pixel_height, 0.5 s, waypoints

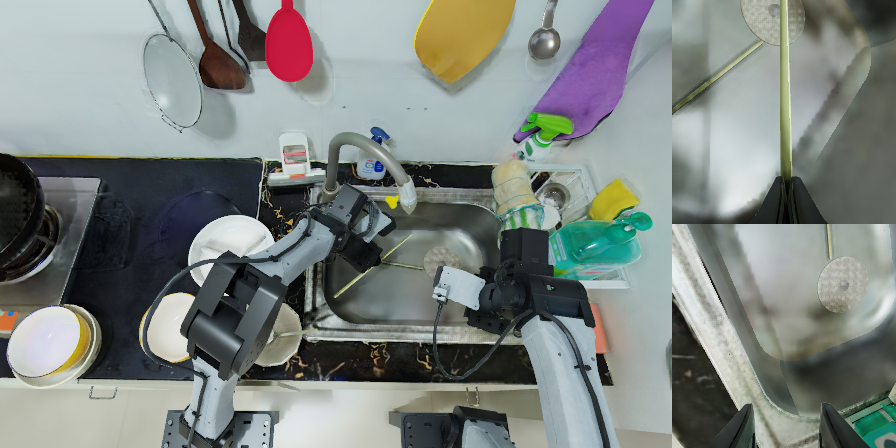R 270 687 166, 0 97 22, 31 -21 93, 31. L 100 797 286, 60 80 -2, 56 -44 -70, 4. Camera 1003, 1 90 43, 100 -1 0

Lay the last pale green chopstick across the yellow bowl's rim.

R443255251496482533501 L328258311472435540496
